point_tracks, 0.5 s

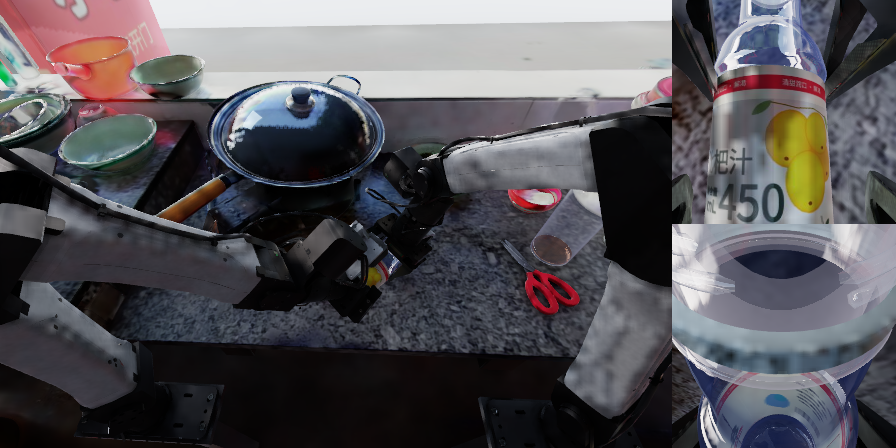R 91 80 610, -39 68 61, 66 68 -33, 64. L 42 107 574, 51 14 85, 65 59 -49, 85. Camera 566, -3 -66 -75
0: (414.6, 222.8, 0.536)
1: (367.0, 249.1, 0.624)
2: (396.6, 279.3, 0.596)
10: (323.7, 281.9, 0.472)
11: (378.3, 300.3, 0.549)
12: (340.3, 262.6, 0.600)

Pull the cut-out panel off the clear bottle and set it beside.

0: (414.8, 222.0, 0.534)
1: (368.0, 249.3, 0.621)
2: (395.3, 277.1, 0.596)
10: (323.5, 281.8, 0.476)
11: (377.3, 300.1, 0.553)
12: (340.0, 262.7, 0.603)
